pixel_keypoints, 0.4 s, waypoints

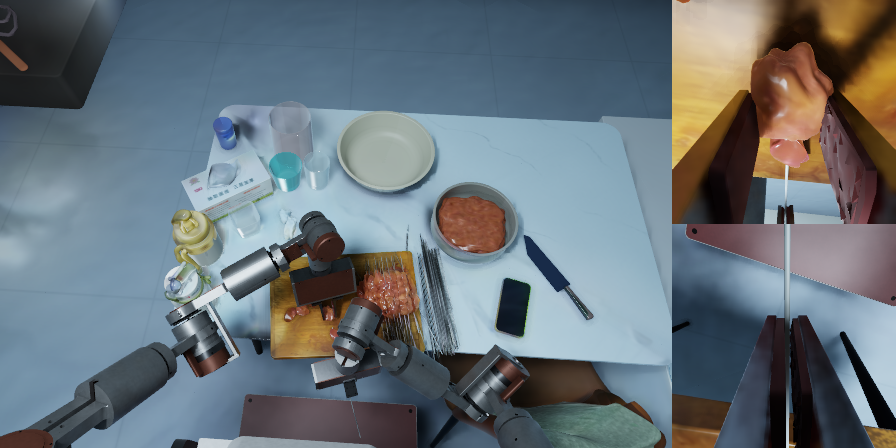R 24 379 1179, 0 48 88, -97 22 -12, 2. L -19 229 1241, 10 77 63, 96 -23 12, 23. Camera 1258, 0 -47 -88

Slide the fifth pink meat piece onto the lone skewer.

R511715500513730500506732500 L488587504500632503487636504
